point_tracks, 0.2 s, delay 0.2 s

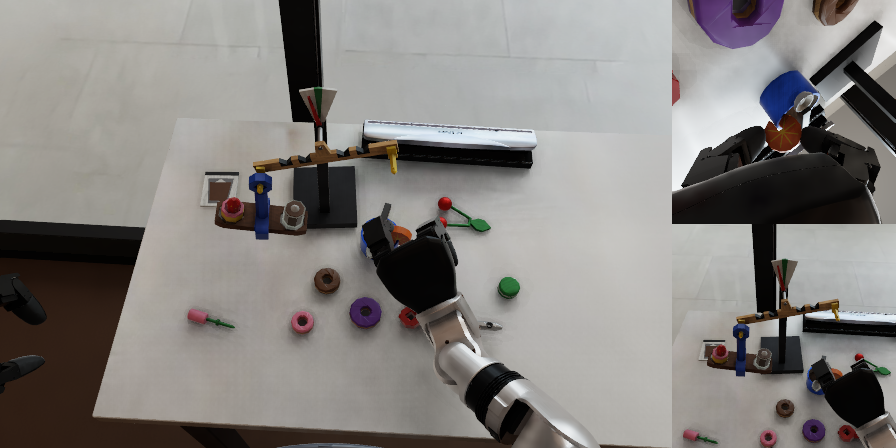R 84 16 759, -4 -43 90, -75 -58 -32, 32, tips -13 58 126, -14 98 123, -48 37 56. L -317 121 611, 56 29 78, -13 -89 43, 33, tips 23 65 122, 27 106 128, 51 42 48. Camera 709, -1 -50 -86
0: (416.2, 284.5, 0.651)
1: (414.6, 247.1, 0.767)
2: (386.4, 224.5, 0.751)
3: (-0.013, 0.058, 0.126)
4: (-0.014, 0.098, 0.123)
5: (-0.048, 0.037, 0.056)
10: (-96.3, 321.0, 0.518)
11: (36.0, 314.5, 0.622)
12: (31.5, 364.2, 0.600)
13: (0.023, 0.065, 0.122)
14: (0.027, 0.106, 0.128)
15: (0.051, 0.042, 0.048)

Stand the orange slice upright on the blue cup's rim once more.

0: (416.0, 286.2, 0.657)
1: (406.0, 241.8, 0.768)
2: (395.2, 233.1, 0.761)
10: (-96.3, 321.0, 0.518)
11: (35.8, 316.0, 0.622)
12: (31.7, 362.5, 0.600)
13: (0.023, 0.064, 0.122)
14: (0.027, 0.107, 0.128)
